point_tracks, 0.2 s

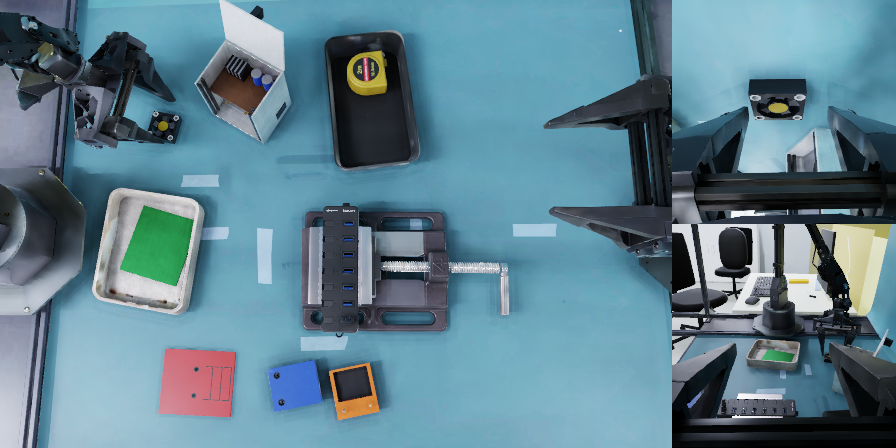R 199 -49 500, -100 0 0, 0 -98 19, 70. L -254 -153 839, 51 28 81, 21 -96 20, 59. Camera 806, -3 -22 -98
0: (710.6, 166.3, 0.500)
1: (573.4, 218.2, 0.492)
2: (565.4, 116.8, 0.509)
10: (86.0, 75.5, 0.741)
11: (165.3, 91.4, 0.847)
12: (150.3, 142.3, 0.831)

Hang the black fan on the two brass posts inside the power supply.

0: (710.4, 166.3, 0.500)
1: (573.4, 218.3, 0.492)
2: (565.2, 116.9, 0.509)
10: (88.0, 81.8, 0.745)
11: (166.9, 97.8, 0.850)
12: (151.1, 148.7, 0.834)
